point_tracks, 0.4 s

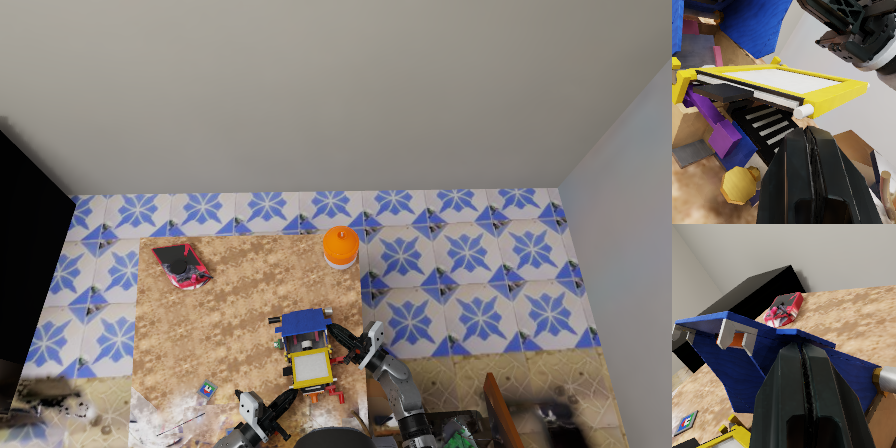R -10 229 1022, -79 -57 22, 51 -41 76, 0. L -92 361 994, 69 -56 45, 67 28 -69, 0. Camera 1146, 2 -44 -90
0: (375.1, 362.2, 0.995)
1: (328.9, 330.2, 1.014)
2: (333.6, 324.9, 1.029)
10: (249.9, 434.5, 0.940)
11: (296.2, 394.3, 0.987)
12: (290.5, 389.4, 1.001)

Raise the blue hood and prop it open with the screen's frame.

0: (375.1, 362.2, 0.996)
1: (328.9, 330.2, 1.014)
2: (333.6, 324.9, 1.029)
10: (245.8, 422.9, 0.924)
11: (292.9, 382.5, 0.971)
12: (287.2, 377.7, 0.985)
